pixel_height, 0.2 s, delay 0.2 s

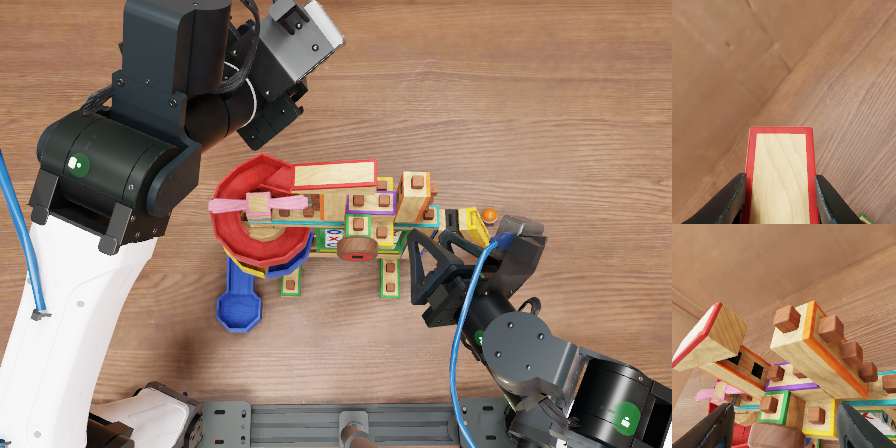R 117 601 175, -43 32 84, 78 60 16, 49. L -40 477 321, 42 57 71, 63 39 -68, 31. Camera 910, 2 95 31, 100 -2 0

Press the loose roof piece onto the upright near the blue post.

R432241309500500500499 L339079427490527502469
